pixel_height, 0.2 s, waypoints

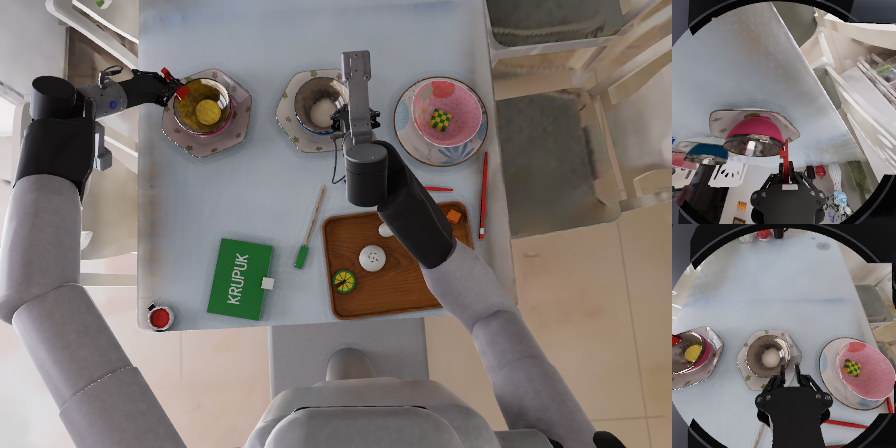R 30 867 352, -5 75 66, 100 2 5, 17. L -328 909 428, 44 72 54, -80 3 60, 10. Camera 1012, 0 99 15, 100 0 0

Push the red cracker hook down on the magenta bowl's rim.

R352110146500500500501 L173083097500500499490
